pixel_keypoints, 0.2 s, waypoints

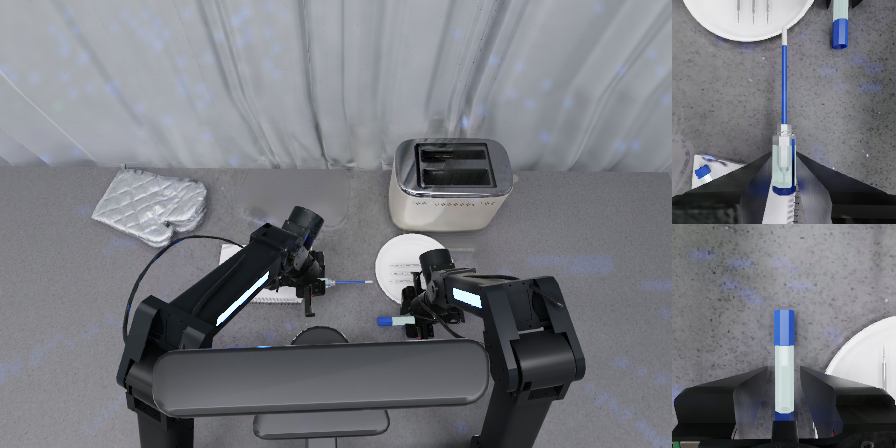R 153 217 916, -29 45 84, -3 -88 47, 31. L -31 124 867, 29 38 88, 5 91 -41, 18. Camera 929, -2 -47 -89

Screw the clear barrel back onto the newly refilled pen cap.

R593621500568650508567637492 L465562500486594504485580496
